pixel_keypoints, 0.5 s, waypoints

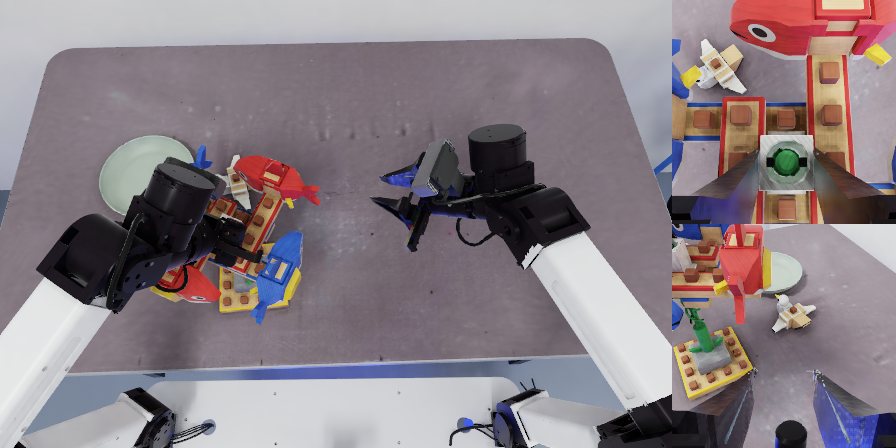R 69 -50 676, -80 -12 59, 40 -84 37, 35. L -160 5 664, 21 -13 97, 92 36 -15, 31. Camera 866, 1 -41 -91

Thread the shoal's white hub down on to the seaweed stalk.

R624459500539470501552429499 L354538548401520543389513536
